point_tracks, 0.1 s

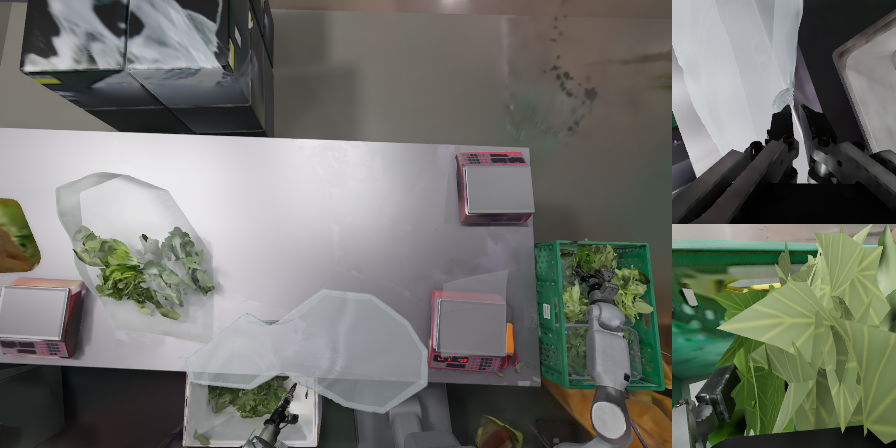R 1090 175 1351, 41 -53 74, 91 22 -34, 79. L -174 692 1360, 40 -51 76, -37 67 65, 9. Camera 1458, 0 -13 -99
0: (595.2, 283.4, 1.262)
1: (575.9, 261.6, 1.368)
2: (603.2, 267.7, 1.335)
10: (280.9, 410.6, 1.269)
11: (294.7, 385.0, 1.369)
12: (296.7, 382.7, 1.350)

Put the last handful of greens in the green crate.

0: (592.7, 283.5, 1.275)
1: (574.4, 262.1, 1.380)
2: (600.1, 267.9, 1.348)
10: (280.8, 410.5, 1.269)
11: (295.0, 384.6, 1.366)
12: (296.3, 383.0, 1.353)
